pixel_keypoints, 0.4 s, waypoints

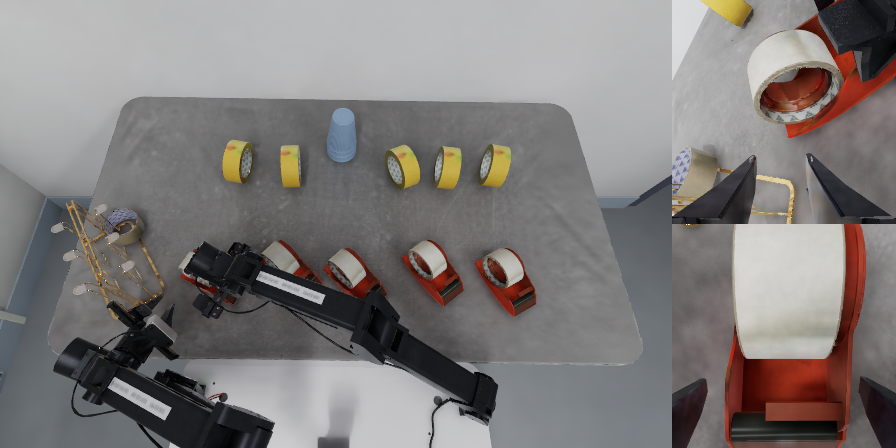R -265 134 876, -43 18 89, 45 -81 38, 88. L -368 171 804, 13 -55 83, 51 75 42, 28. Camera 907, 1 -42 -91

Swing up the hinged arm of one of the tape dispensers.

R395580510378605517396564502 L297688500336628499323609502
